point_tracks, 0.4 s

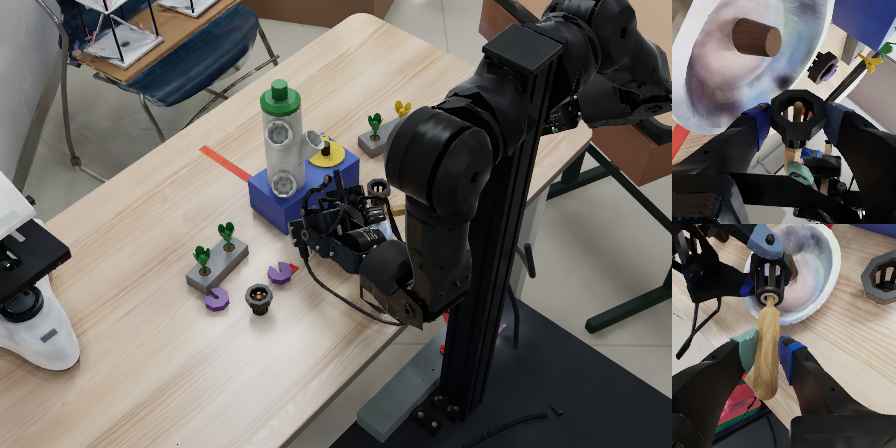R 123 -32 1415, -71 63 30, 10 -33 94, 16. L 45 -11 1428, 31 -10 95, -21 -98 -4, 40. Camera 1126, 0 -67 -74
0: (467.5, 155.9, 1.380)
1: (411.3, 207.7, 1.398)
2: (411.8, 200.9, 1.433)
10: (341.6, 225.1, 1.315)
11: (359.8, 199.7, 1.427)
12: (367.5, 235.1, 1.430)

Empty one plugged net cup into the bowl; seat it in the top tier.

0: (484.2, 152.4, 1.373)
1: (427.4, 202.8, 1.400)
2: (427.5, 199.1, 1.418)
10: (341.7, 225.1, 1.315)
11: (362.4, 211.4, 1.428)
12: (365.0, 223.3, 1.429)
